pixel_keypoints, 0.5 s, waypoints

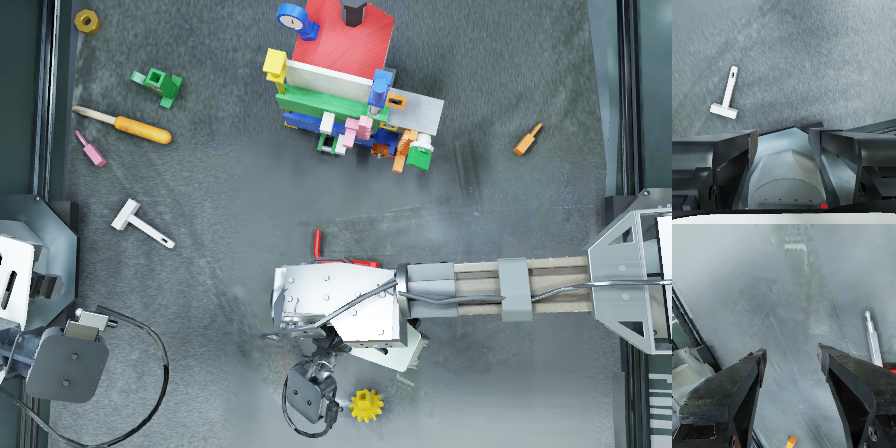R 75 133 607, 52 32 79, -73 -32 61, 39. L -290 88 497, 2 8 100, -27 96 -7, 37. Camera 719, -1 -8 -100

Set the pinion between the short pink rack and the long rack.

R493644575544722554496726521 L131652499206674499225586500
